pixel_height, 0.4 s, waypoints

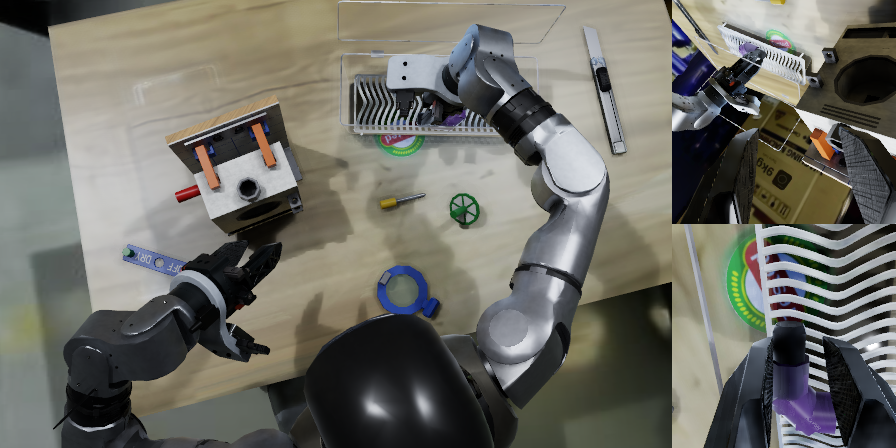R 129 886 308, -26 96 -8, 10 11 99, 25. L -87 730 94, 50 63 59, -83 53 14, 44. Camera 931, 0 99 17, 100 0 0

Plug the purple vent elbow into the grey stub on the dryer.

R424117038500500501499 L258251200500499500501
